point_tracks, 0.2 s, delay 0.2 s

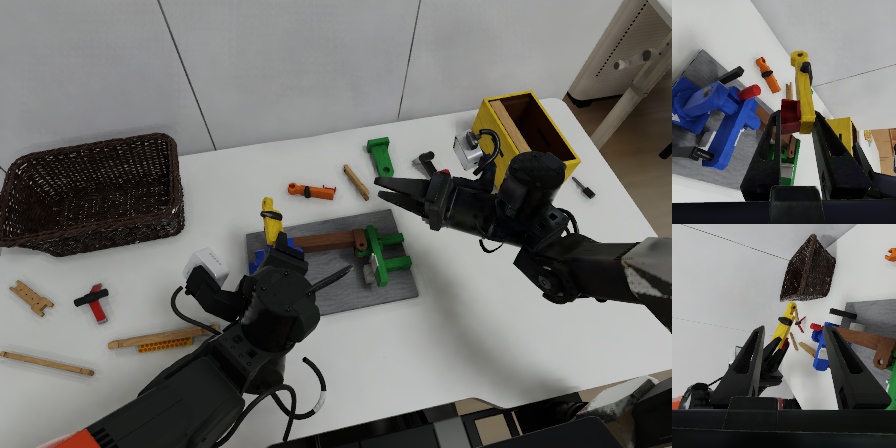R 68 -48 564, -92 -27 29, 23 25 94, 49. L -80 28 560, 0 -61 79, 51 -69 -52, 23. Camera 671, 0 -51 -86
0: (473.7, 212.2, 0.529)
1: (382.1, 180.6, 0.532)
2: (387.9, 197.3, 0.597)
10: (265.3, 313.0, 0.464)
11: (284.0, 233.8, 0.548)
12: (270.5, 254.6, 0.571)

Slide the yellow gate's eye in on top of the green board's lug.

0: (557.0, 218.9, 0.512)
1: (458.8, 192.2, 0.521)
2: (464.8, 189.8, 0.585)
10: (327.7, 341.3, 0.491)
11: (334.2, 267.6, 0.583)
12: (315.5, 276.8, 0.592)
